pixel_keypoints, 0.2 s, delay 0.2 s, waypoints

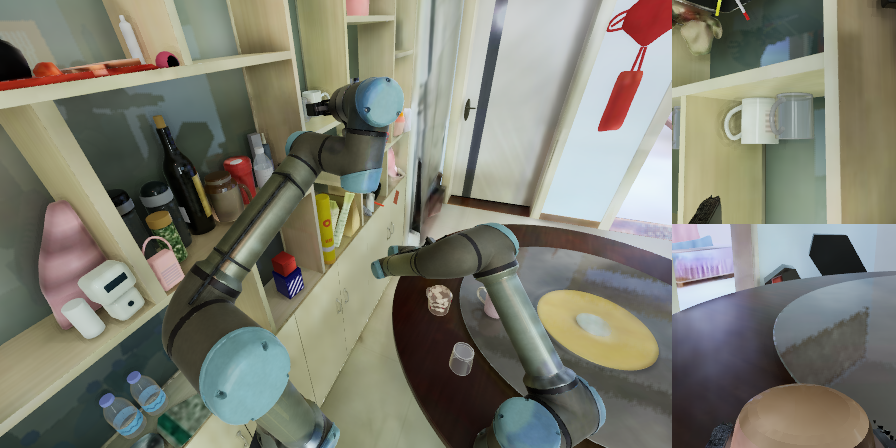R 549 150 1335, 96 6 27, 19 55 -81, 68. L -13 -305 739, -29 -35 89, -95 23 -21, 87. Camera 977, -9 -83 -55

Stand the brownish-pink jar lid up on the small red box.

R587536449604537455608549483 L510323499475329500514320500
